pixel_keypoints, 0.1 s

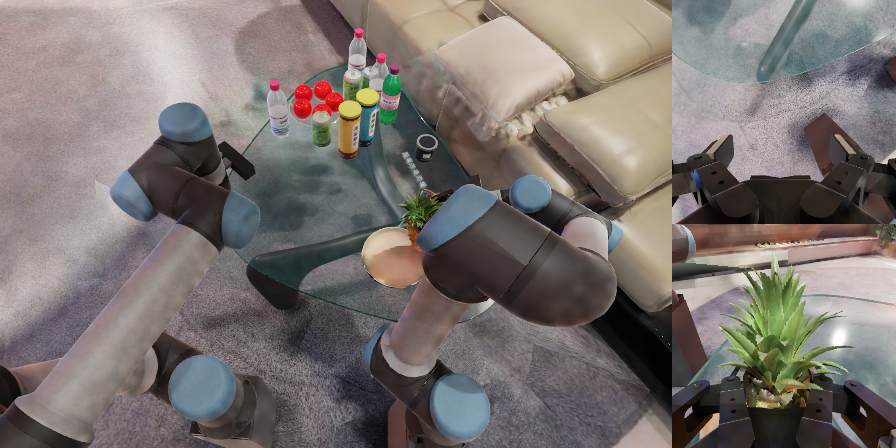R 222 -14 1064, -91 16 37, 6 -85 53, 43. L -242 -8 902, 0 54 84, 71 59 -38, 85. Camera 1081, 1 -53 -85

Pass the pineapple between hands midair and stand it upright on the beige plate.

R634479498586498507586486488 L376444500
